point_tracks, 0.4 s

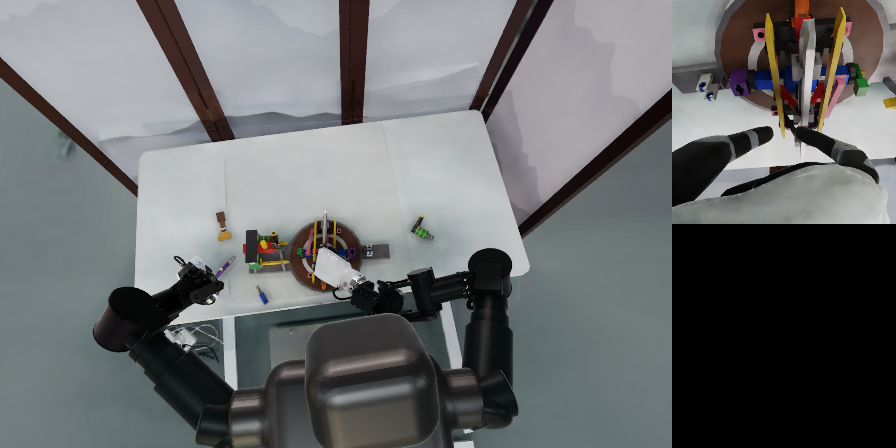R -17 98 1142, 6 -18 98, -100 -8 5, 17, tips -29 134 182, -35 168 191, -34 130 137, -57 133 135, -75 133 133. L -363 149 1236, 44 24 87, -64 -59 49, 25, tips 47 129 181, 54 170 189, 48 129 136, 70 130 131, 89 132 128. Camera 1244, -2 -36 -93
0: (325.9, 273.1, 1.024)
1: (336.4, 260.6, 1.141)
2: (322.9, 259.5, 1.143)
3: (-0.029, 0.134, 0.182)
4: (-0.035, 0.168, 0.191)
5: (-0.034, 0.130, 0.137)
6: (-0.057, 0.133, 0.135)
7: (-0.075, 0.133, 0.133)
10: (182.5, 268.4, 1.133)
11: (209.5, 269.6, 1.247)
12: (217.0, 279.4, 1.226)
13: (0.047, 0.129, 0.181)
14: (0.054, 0.170, 0.189)
15: (0.048, 0.129, 0.136)
16: (0.070, 0.130, 0.131)
17: (0.089, 0.132, 0.128)

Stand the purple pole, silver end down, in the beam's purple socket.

0: (325.9, 273.0, 1.024)
1: (337.4, 260.7, 1.141)
2: (321.9, 259.4, 1.143)
4: (-0.035, 0.167, 0.191)
10: (184.9, 266.5, 1.137)
11: (211.1, 267.1, 1.253)
12: (219.5, 277.7, 1.229)
13: (0.047, 0.130, 0.181)
14: (0.054, 0.169, 0.189)
16: (0.069, 0.130, 0.131)
